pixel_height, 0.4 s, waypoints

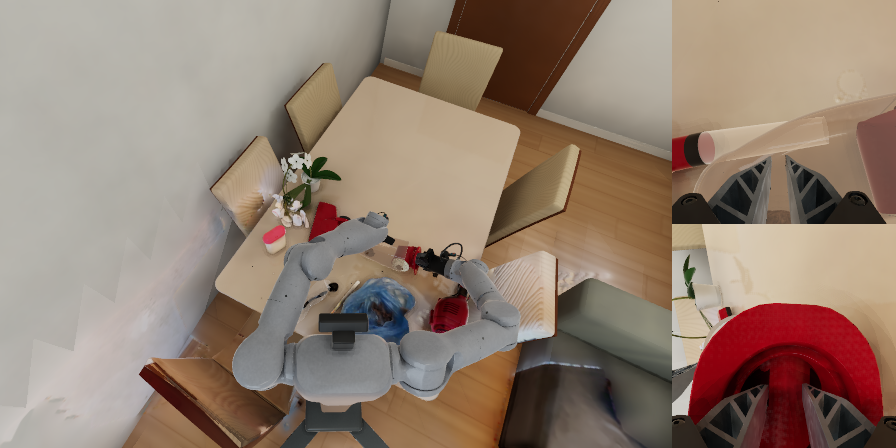R 348 1324 617, -72 50 48, 36 86 -36, 19. L 202 1279 683, 20 91 36, 86 1 -51, 9. Camera 1389, 2 86 50, 100 -2 0

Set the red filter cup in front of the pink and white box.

R430261087495497488481 L377243096495501501501
